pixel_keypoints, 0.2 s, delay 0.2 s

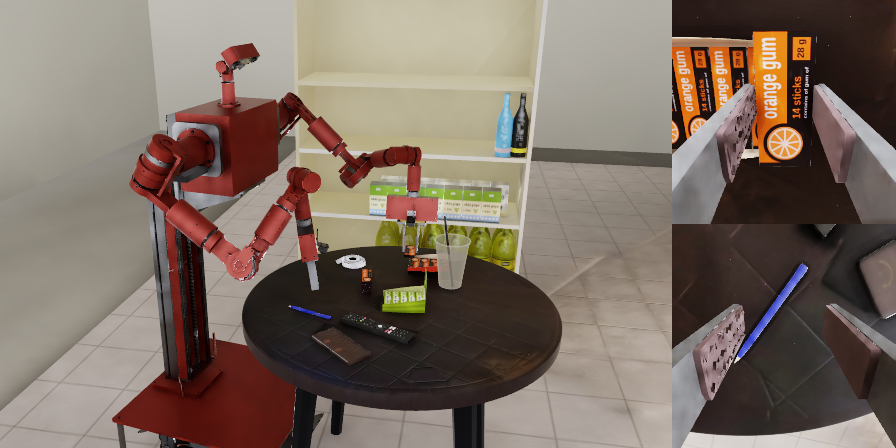R -60 157 1792, 14 93 35, 9 34 -94, 48. L 240 77 2102, -3 98 21, -98 -6 17, 34. Camera 871, 0 -94 -34

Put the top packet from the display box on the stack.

R472525500478578498479591502 L547487480542543478549543482
